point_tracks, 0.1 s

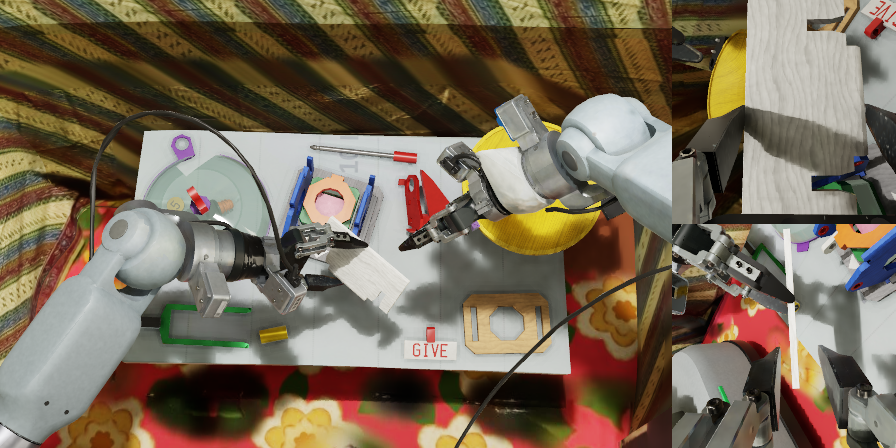R 98 24 1120, -67 40 62, 52 -34 78, 26. L 21 55 1176, 86 8 51, -41 70 58, 74. Camera 1316, 0 -27 -96
0: (481.6, 203.9, 1.046)
1: (402.4, 248.5, 1.102)
2: (418.5, 236.0, 1.139)
10: (273.2, 258.2, 1.115)
11: (337.2, 286.0, 1.203)
12: (366.0, 240.2, 1.149)

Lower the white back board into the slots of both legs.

0: (479.7, 206.2, 1.046)
1: (401.3, 251.4, 1.103)
2: (417.3, 239.1, 1.139)
10: (273.2, 258.7, 1.118)
11: (338.9, 283.1, 1.202)
12: (363.1, 245.2, 1.157)
